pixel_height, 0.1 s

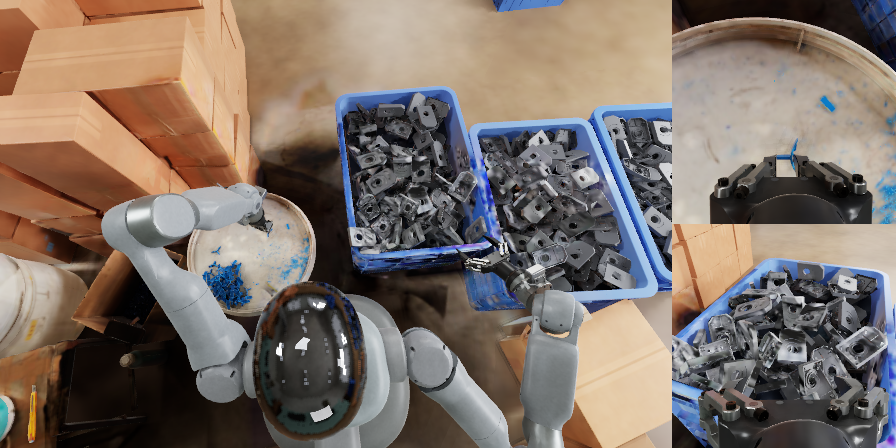R 407 938 273, -36 57 74, 90 0 44, 97. L -274 1113 370, 0 100 1, 92 0 -38, 18. Camera 1153, -1 94 34, 100 1 0

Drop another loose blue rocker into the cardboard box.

L248237055499502500482
